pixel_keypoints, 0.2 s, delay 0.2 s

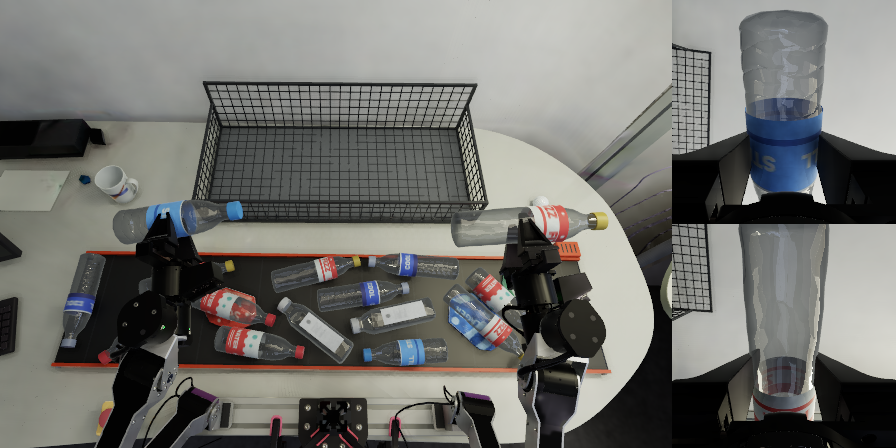R 303 2 640, -4 -92 39, -9 -38 -92, 49. L -271 -7 641, -13 -92 37, -11 -36 -93, 46. Camera 1048, 1 -45 -90

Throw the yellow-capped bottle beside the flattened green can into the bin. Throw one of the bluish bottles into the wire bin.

R666599510652491480675479440 L345592503339471437360485477
